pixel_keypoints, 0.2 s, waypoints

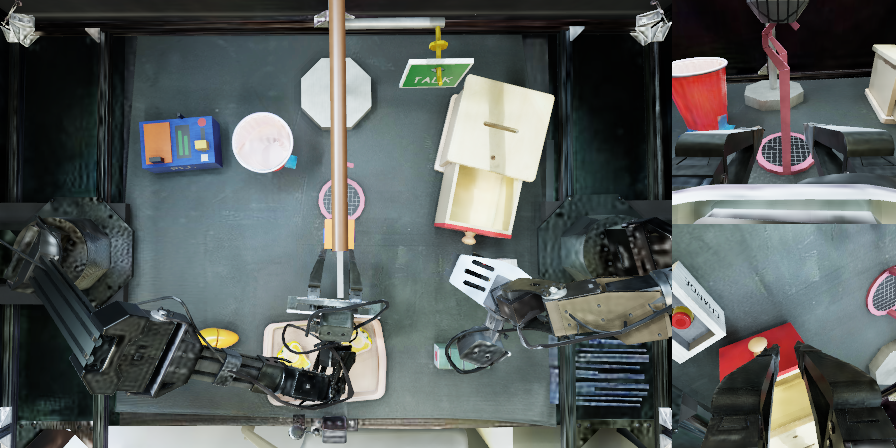R 206 68 725, -22 -12 97, -89 -38 -25, 10. L 2 46 765, 8 -98 17, 100 8 2, 30. Camera 861, 0 -4 -100

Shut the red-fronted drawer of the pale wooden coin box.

R660599529638569524624562531 L498623504516517505490514506
